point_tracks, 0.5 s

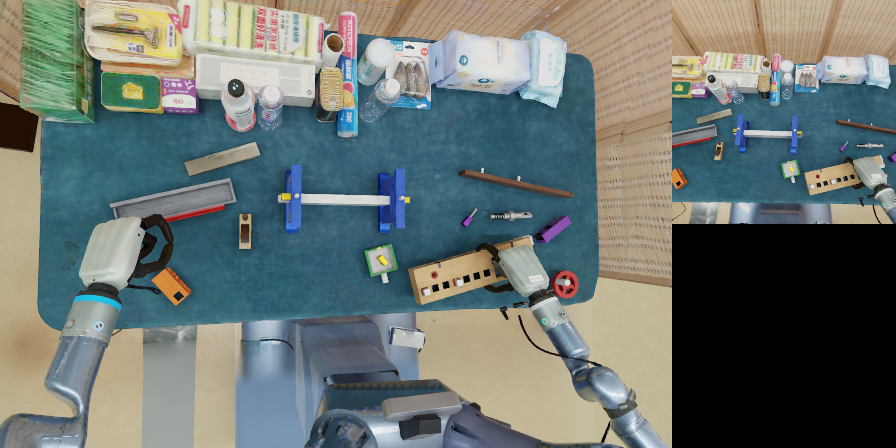R 352 106 937, -64 15 75, -24 -97 -1, 81, tips -24 80 134, -35 145 142, -40 78 98, -55 78 85, -68 79 71. L -275 33 666, 53 -2 85, -14 -99 6, 0, tips -9 101 103, 11 107 141, 17 79 86, 33 80 75, 51 81 70. Camera 948, 20 -4 -98
0: (535.8, 264.9, 0.847)
1: (489.2, 289.2, 0.938)
2: (479.2, 247.8, 0.937)
3: (-0.024, 0.080, 0.134)
4: (-0.035, 0.145, 0.142)
5: (-0.040, 0.078, 0.098)
6: (-0.055, 0.078, 0.085)
7: (-0.068, 0.079, 0.071)
10: (99.3, 249.3, 0.564)
11: (172.3, 237.8, 0.666)
12: (173.7, 249.6, 0.665)
13: (-0.009, 0.101, 0.103)
14: (0.011, 0.107, 0.141)
15: (0.017, 0.079, 0.086)
16: (0.033, 0.080, 0.075)
17: (0.051, 0.081, 0.070)

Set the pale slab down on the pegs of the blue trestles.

0: (540.7, 246.5, 0.766)
1: (490.1, 260.4, 0.868)
2: (481.6, 238.3, 0.858)
3: (-0.024, 0.079, 0.135)
10: (107.6, 220.3, 0.500)
11: (181.8, 185.7, 0.608)
12: (187.8, 255.3, 0.603)
13: (-0.003, 0.084, 0.134)
14: (0.012, 0.141, 0.149)
